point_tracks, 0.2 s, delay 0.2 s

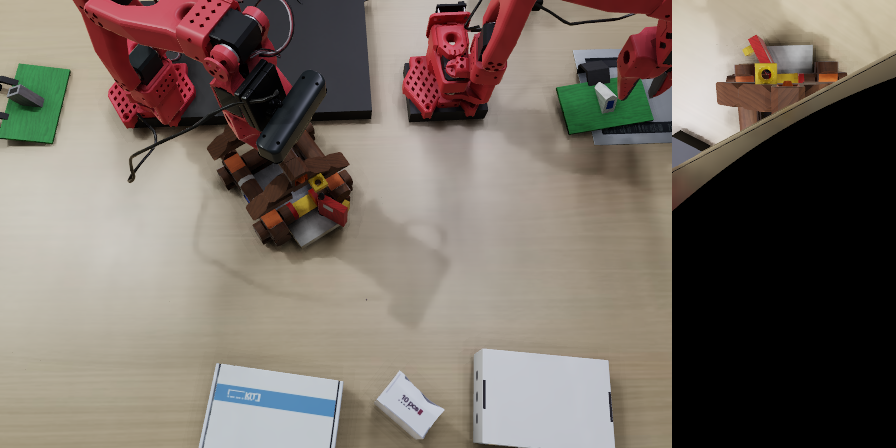R -63 -91 603, 7 40 91, -84 51 -16, 19. L 361 -159 671, 8 37 93, -100 6 6, 31. Camera 641, -1 -36 -93
0: (255.5, 64.7, 0.493)
1: (293.2, 130.1, 0.606)
2: (261.9, 147.6, 0.600)
10: (689.0, 20.3, 0.560)
11: (616.4, 92.6, 0.673)
12: (660.0, 89.5, 0.670)

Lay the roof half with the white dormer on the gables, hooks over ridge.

0: (255.7, 64.8, 0.493)
1: (287.7, 133.2, 0.605)
2: (267.4, 144.6, 0.601)
10: (683.2, 14.0, 0.570)
11: (609.4, 86.7, 0.682)
12: (651.1, 82.0, 0.682)
